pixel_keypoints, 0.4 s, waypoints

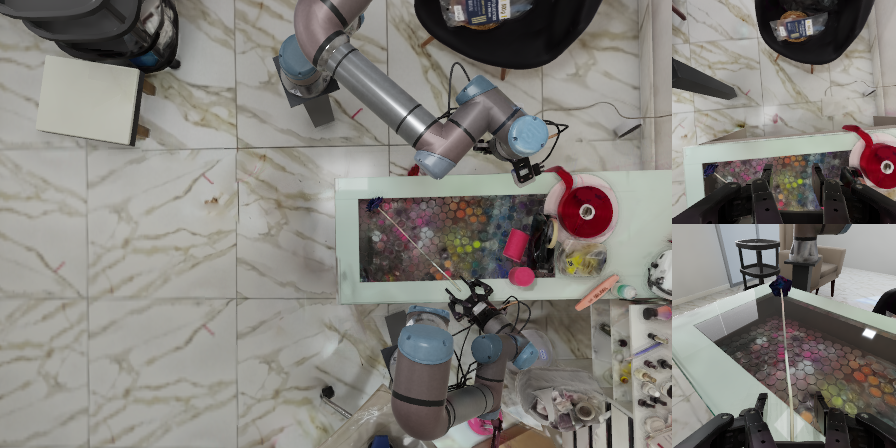R 359 184 1935, -49 -56 66, 74 -67 -3, 51. L 388 -178 1564, 4 -1 100, 100 8 -4, 43. Camera 1981, -4 1 -100

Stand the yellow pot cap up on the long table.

R648636470613607472632583472 L670383500673392500644389500
